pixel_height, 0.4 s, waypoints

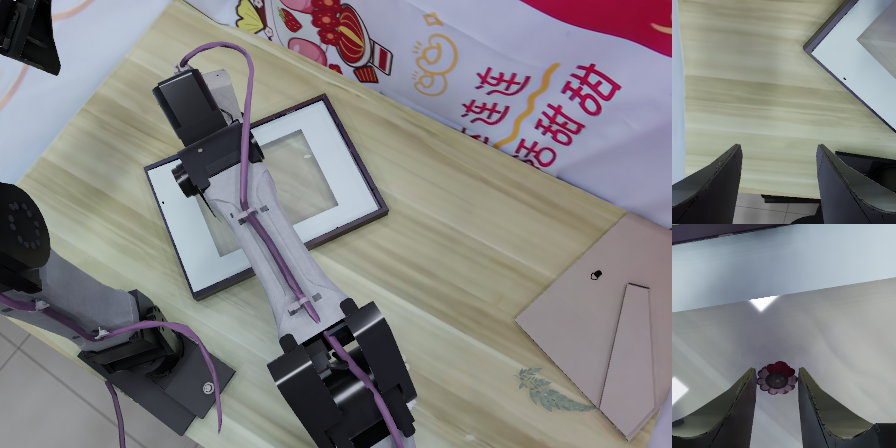R -149 659 297, -15 85 50, 96 0 29, 23. L -325 429 336, 15 93 33, 92 -1 -40, 42. Camera 699, 0 95 31, 100 0 0

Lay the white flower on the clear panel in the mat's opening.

R237174042501500501512 L035053270500500500501
